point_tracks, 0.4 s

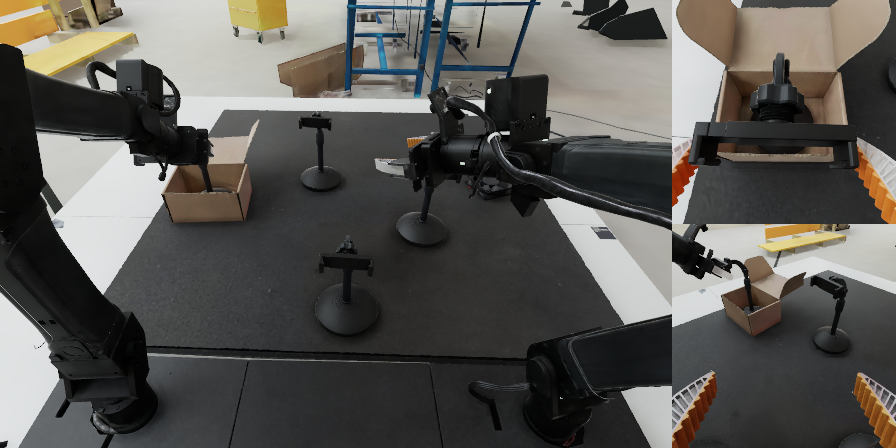R 104 -116 593, -72 -16 68, 66 -48 58, 89. L -308 -142 735, -5 0 100, 100 -2 5, 89. Camera 561, 0 -76 -65
0: (470.6, 155.3, 0.511)
1: (379.9, 166.0, 0.561)
2: (417.2, 141.3, 0.624)
10: (158.1, 140.3, 0.615)
11: (211.6, 153.7, 0.738)
12: (156.7, 154.4, 0.732)

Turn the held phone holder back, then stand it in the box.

0: (470.6, 155.3, 0.511)
1: (379.7, 166.1, 0.561)
2: (417.4, 141.2, 0.625)
10: (141.0, 118.8, 0.557)
11: (202.6, 138.3, 0.679)
12: (142.2, 139.0, 0.674)
